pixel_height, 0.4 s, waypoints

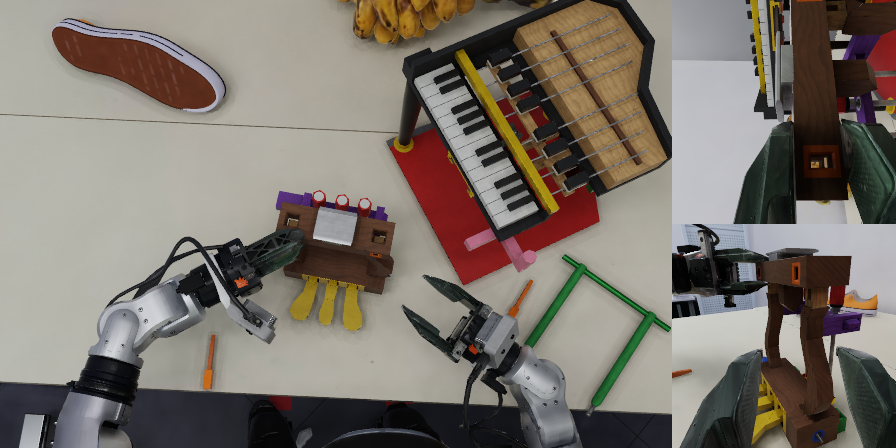R 102 803 168, -81 -17 57, 58 0 82, 42. L -43 760 228, 89 -1 46, 1 100 2, 22. Camera 933, 0 95 31, 100 0 0

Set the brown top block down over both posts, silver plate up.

R420297131500500500501 L301244156499501501478
